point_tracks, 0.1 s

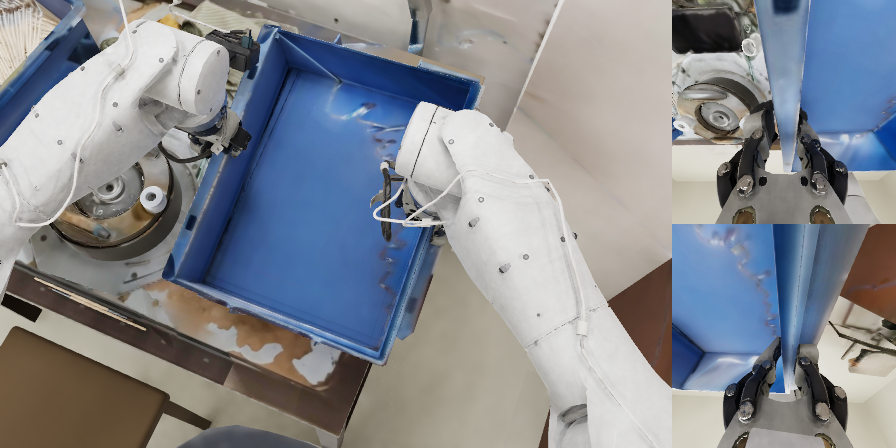R 123 -2 881, 3 26 96, 93 33 -12, 11. L -154 -111 923, 7 21 97, 93 35 -15, 21. Camera 996, 0 -37 -93
0: (438.2, 195.6, 0.766)
1: (416.4, 218.8, 0.883)
2: (438.3, 226.5, 0.880)
10: (203.7, 113.3, 0.807)
11: (239.9, 150.1, 0.920)
12: (213.7, 140.4, 0.926)

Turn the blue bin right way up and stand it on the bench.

0: (431.1, 211.8, 0.781)
1: (411.2, 243.8, 0.894)
2: (425.0, 249.1, 0.891)
10: (201.4, 127.2, 0.820)
11: (226.3, 167.5, 0.933)
12: (213.8, 162.6, 0.936)
